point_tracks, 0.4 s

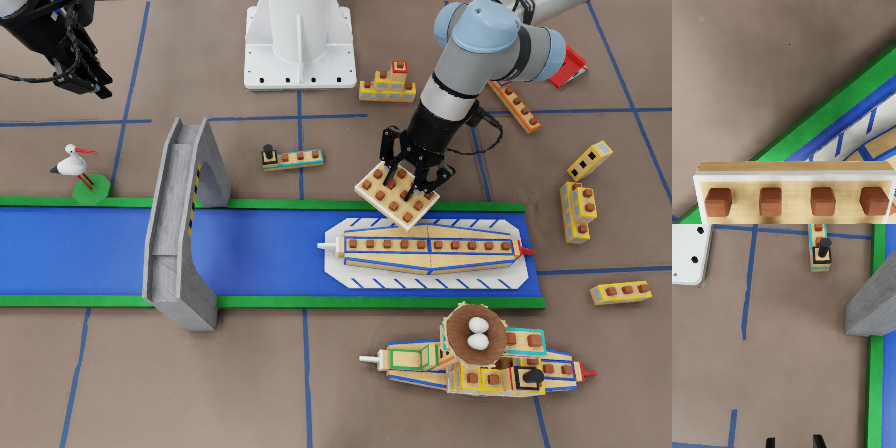R -403 -241 749, 22 38 90, 16 90 -42, 29. L 114 -67 785, -29 64 71, 74 62 -26, 46. Camera 791, 5 -42 -91
0: (46.6, 31.1, 0.641)
1: (104.2, 74.5, 0.759)
2: (102.4, 96.2, 0.738)
10: (428.0, 135.5, 0.700)
11: (413.0, 198.4, 0.776)
12: (385.1, 176.7, 0.794)

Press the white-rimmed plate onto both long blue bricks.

0: (46.7, 30.9, 0.640)
1: (104.3, 74.2, 0.759)
2: (102.4, 96.2, 0.738)
10: (453.6, 173.7, 0.672)
11: (445.3, 230.2, 0.753)
12: (430.6, 229.8, 0.752)
